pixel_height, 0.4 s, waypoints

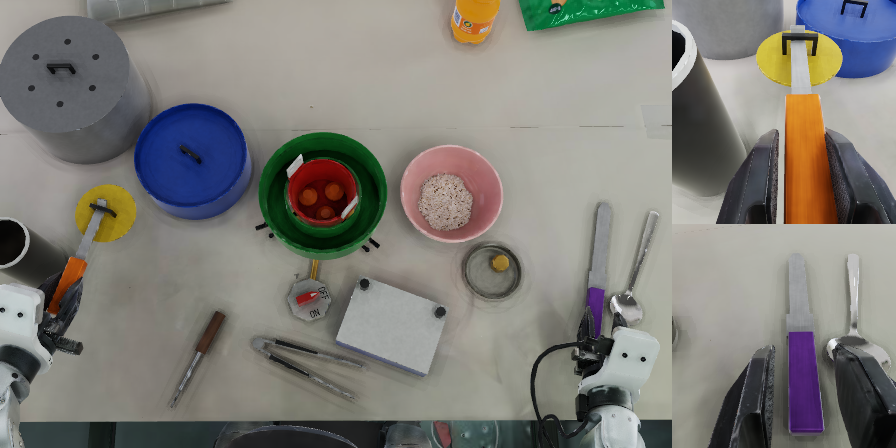R 333 880 144, 18 37 91, 98 0 -20, 30. L -322 833 179, 23 45 86, 97 -1 -26, 20. Camera 923, 0 96 29, 100 0 0

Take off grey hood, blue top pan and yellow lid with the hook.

R602319043500500500499 L077293039508499500480
